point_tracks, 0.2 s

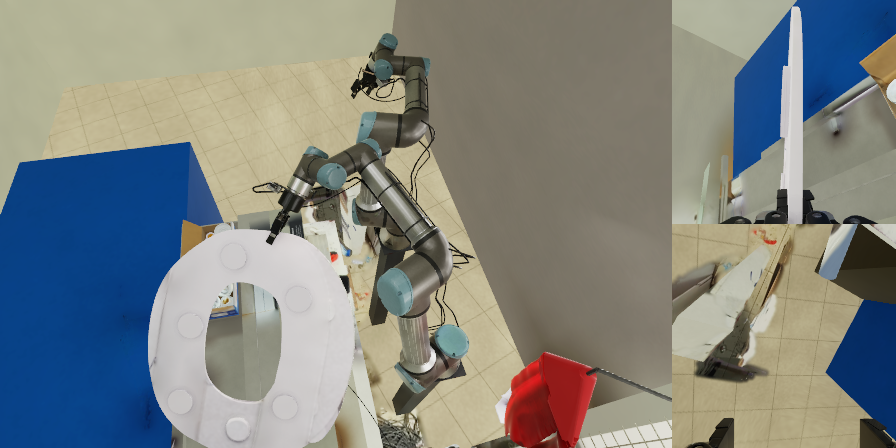R 113 -607 1864, -34 45 82, -79 34 -52, 87. L -208 51 1259, -48 87 7, 1 -8 100, 10. Camera 1543, 0 -56 -83
0: (370.5, 76.3, 1.765)
1: (368.4, 93.7, 1.891)
2: (351.3, 97.6, 1.836)
10: (288.7, 206.8, 1.250)
11: (271.8, 239.3, 1.274)
12: (270.2, 240.4, 1.244)

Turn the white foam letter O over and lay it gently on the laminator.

0: (370.6, 76.2, 1.765)
1: (368.4, 93.6, 1.891)
2: (351.3, 97.5, 1.836)
10: (285.8, 205.5, 1.275)
11: (269.3, 238.0, 1.290)
12: (268.3, 238.5, 1.270)
